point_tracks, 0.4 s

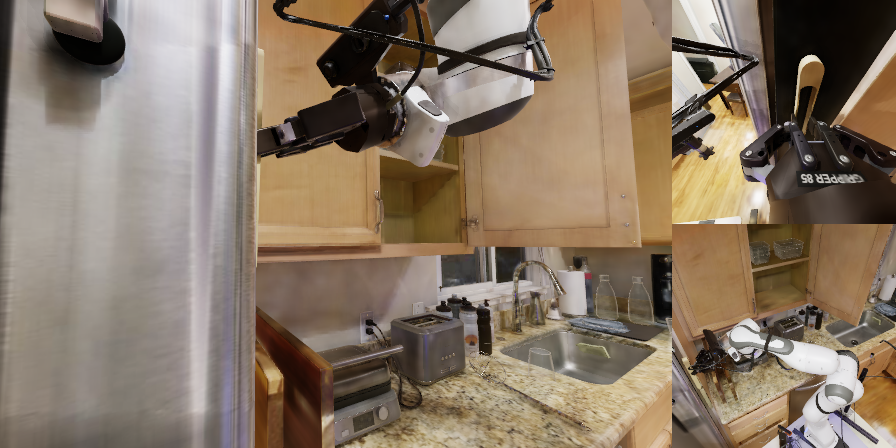R -76 -78 269, -77 38 -51, -54 3 84, 25. Camera 514, -1 -100 7
0: (349.6, 121.5, 0.330)
1: (265.8, 137.9, 0.250)
2: (251.9, 150.3, 0.287)

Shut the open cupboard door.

0: (347.0, 127.9, 0.331)
1: (265.5, 144.4, 0.243)
2: (247.7, 164.3, 0.304)
